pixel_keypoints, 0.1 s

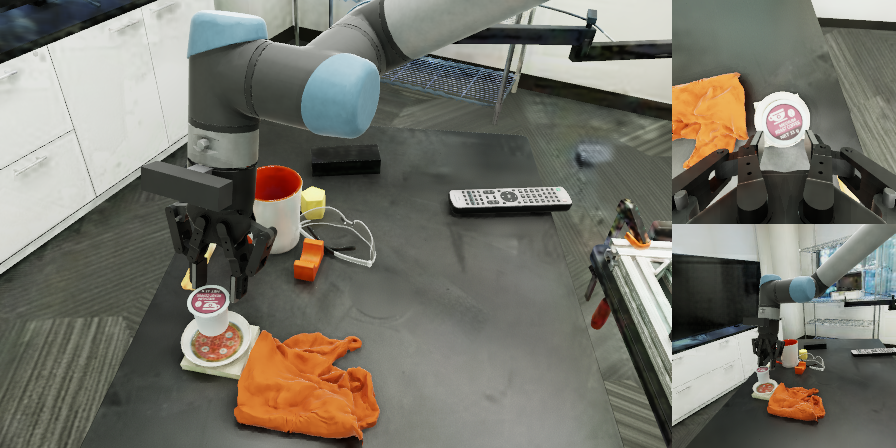R -142 69 652, -12 91 41, -92 -25 29, 43. Camera 577, 1 -76 -65

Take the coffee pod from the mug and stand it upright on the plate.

R387453500402600501364582497
